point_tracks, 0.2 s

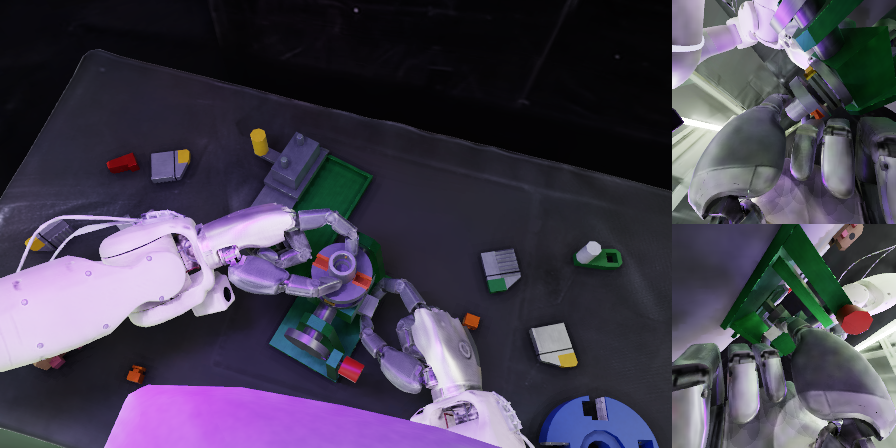R 44 114 746, -75 -26 61, -55 76 -36, 19, tips -41 -81 196, -41 -111 199, -21 -75 99, -2 -79 92, 15 -87 82. L 6 50 651, 87 48 8, 42 -83 36, 30, tips -46 78 197, -46 118 199, -20 75 102, 0 77 96, 19 83 84. Camera 796, 0 -40 -92
0: (448.8, 346.1, 0.673)
1: (377.0, 298.8, 0.753)
2: (361.4, 322.7, 0.739)
3: (-0.041, -0.081, 0.196)
4: (-0.041, -0.111, 0.199)
5: (-0.021, -0.075, 0.099)
6: (-0.002, -0.079, 0.092)
7: (0.015, -0.087, 0.082)
10: (248.0, 217.2, 0.641)
11: (349.7, 249.0, 0.660)
12: (331.7, 286.2, 0.643)
13: (-0.046, 0.078, 0.197)
14: (-0.046, 0.118, 0.199)
15: (-0.020, 0.075, 0.102)
16: (0.000, 0.077, 0.096)
17: (0.019, 0.083, 0.084)

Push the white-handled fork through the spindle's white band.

0: (446.2, 345.5, 0.673)
1: (371.0, 304.1, 0.750)
2: (362.9, 316.4, 0.743)
4: (-0.041, -0.110, 0.199)
10: (248.1, 217.2, 0.642)
11: (344.4, 259.9, 0.655)
12: (337.1, 274.9, 0.648)
14: (-0.045, 0.117, 0.199)
16: (0.000, 0.077, 0.095)
